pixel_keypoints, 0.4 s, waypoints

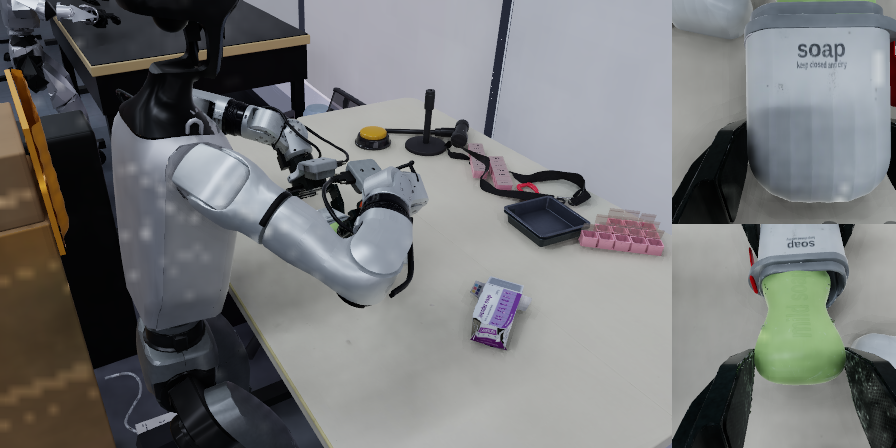R 31 13 968, -39 30 87, 87 -20 46, 47. L -22 3 1078, 34 93 -14, -86 25 -44, 67. Camera 612, 0 -85 -53

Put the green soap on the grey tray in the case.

R541495548499513555511509535 L465410499476508507499499491
